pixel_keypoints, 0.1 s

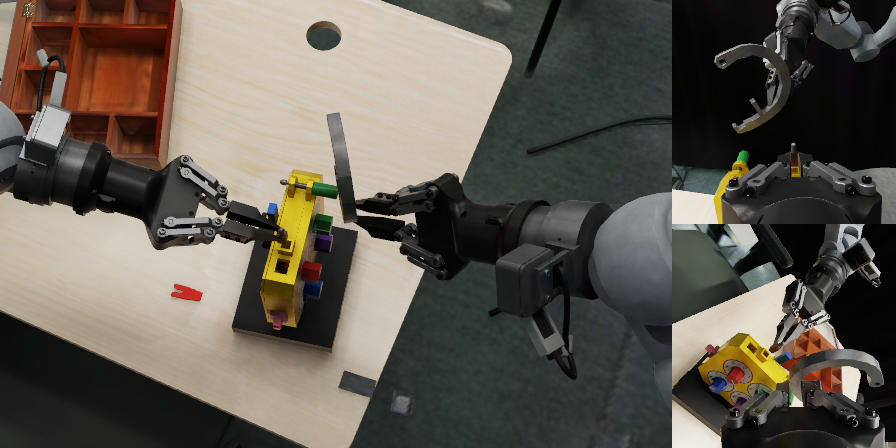R 19 -12 829, -76 -14 64, -15 -91 -38, 13. L -60 9 862, 94 29 16, -21 90 -38, 8. Camera 1015, 0 -39 -92

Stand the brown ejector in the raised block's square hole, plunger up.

R630506494522496490519467496 L322461502438528504443501500
